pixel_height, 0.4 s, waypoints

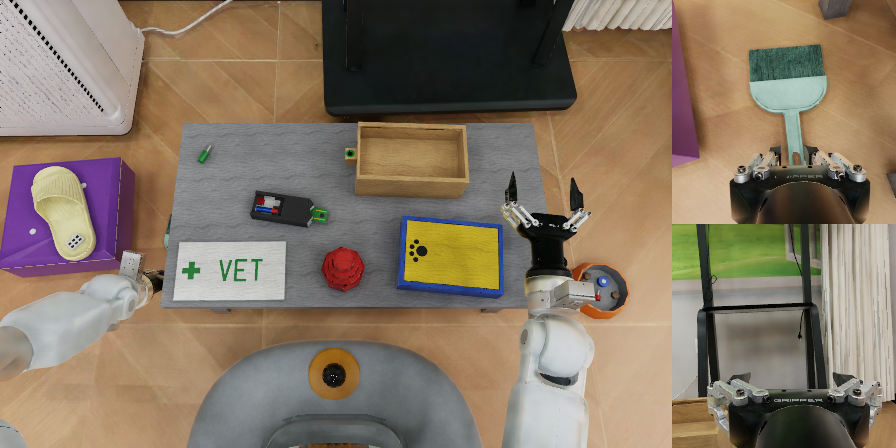R 361 751 364, 9 -1 100, 99 5 -9, 101. L -416 1185 293, 8 91 41, 98 0 -21, 29. Camera 1198, 0 94 34, 100 0 0

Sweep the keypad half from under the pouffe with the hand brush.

L174274013500494500471
